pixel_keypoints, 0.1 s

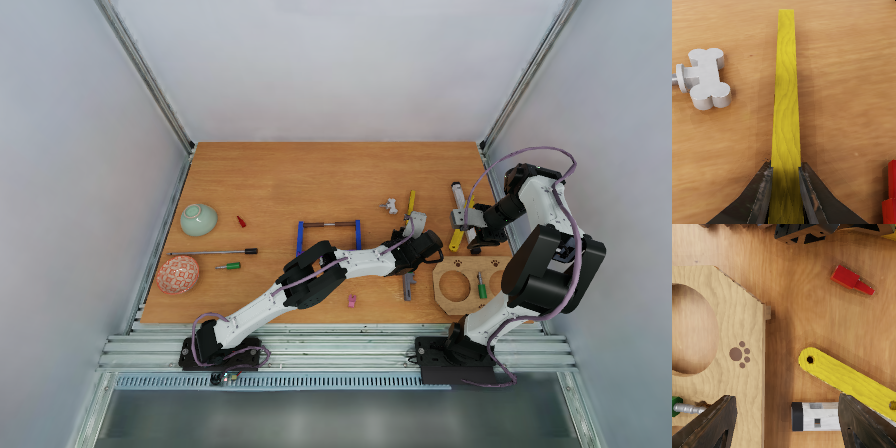R 366 37 822, -29 49 82, -3 -86 51, 54. L 231 18 961, 20 -47 86, 97 22 -11, 13. Camera 858, 0 -51 -86

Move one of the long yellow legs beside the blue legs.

R664486500635540497628501502 L561533453568505458562502457
